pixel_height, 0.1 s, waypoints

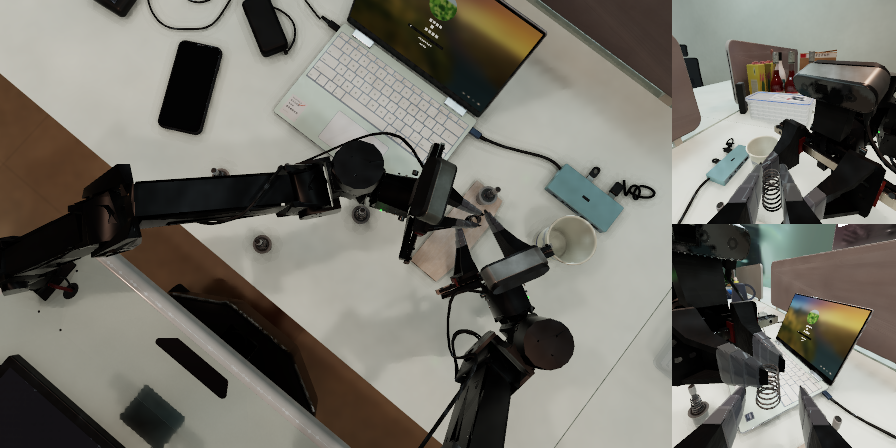R 198 727 91, -38 -1 93, 92 -2 38, 41. L 190 699 94, 95 0 -30, -30 0 -95, 13. Camera 889, 0 99 12, 100 0 0

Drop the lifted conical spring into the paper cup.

R472224159498500501501 L473217190500500501493
